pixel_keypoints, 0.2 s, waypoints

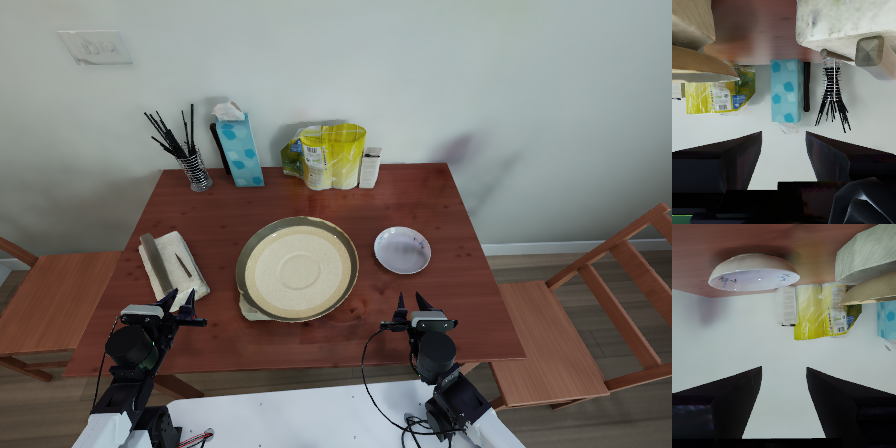R 176 175 726, -7 -64 77, -99 -2 -11, 38. L -365 166 727, 5 -62 78, -100 -5 3, 38. Camera 831, 0 -63 -77

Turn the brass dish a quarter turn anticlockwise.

R574673496575609503555604505 L331643523351583531371588526
